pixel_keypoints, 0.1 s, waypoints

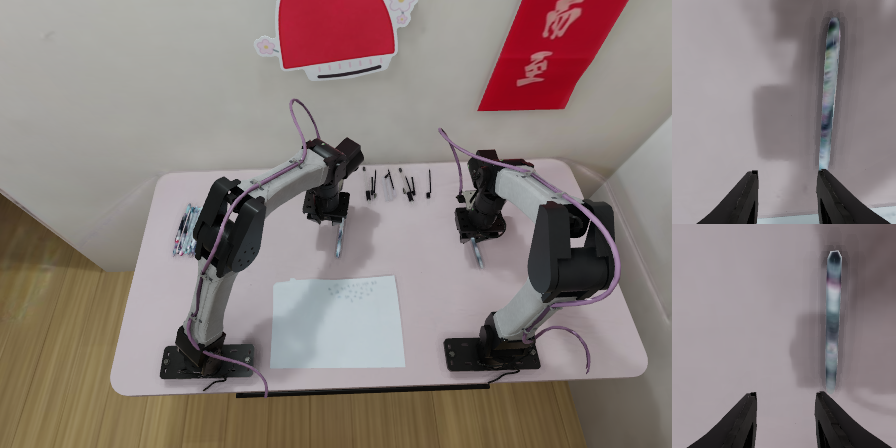R 326 36 962, 1 54 84, 100 -3 1, 30. L -22 -8 980, 0 49 87, 99 12 -7, 30. Camera 934, -1 -48 -88

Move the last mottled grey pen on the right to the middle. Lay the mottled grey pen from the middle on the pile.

R660481500635520503652518504 L501461509513503507490499508
